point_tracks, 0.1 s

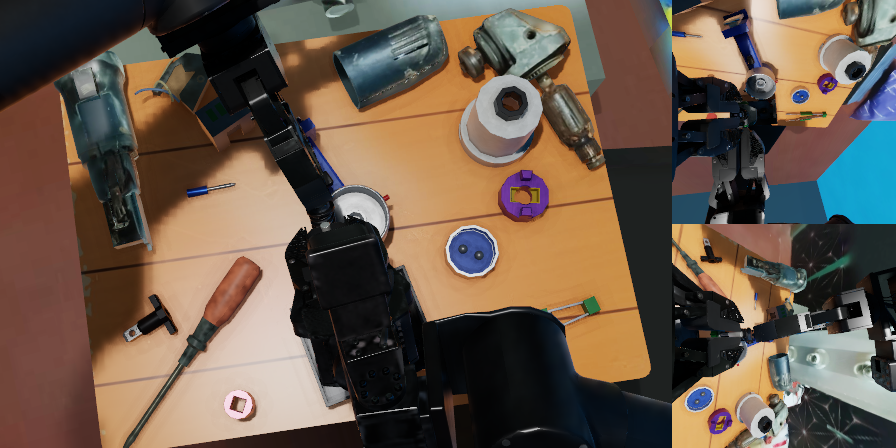R -7 12 865, -19 -54 82, 96 -27 5, 8. L -22 -36 875, 41 72 56, 19 54 -82, 7. Camera 1016, 0 -19 -98
0: (356.6, 321.1, 0.767)
1: (313.5, 241.5, 0.864)
2: (343.8, 233.1, 0.866)
10: (251.6, 77.3, 0.807)
11: (314.7, 192.0, 0.864)
12: (309.6, 177.0, 0.886)

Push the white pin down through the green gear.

0: (355.5, 317.3, 0.771)
1: (317.1, 236.5, 0.869)
2: (338.6, 230.6, 0.870)
10: (251.4, 77.3, 0.808)
11: (313.9, 190.0, 0.867)
12: (310.2, 178.9, 0.883)
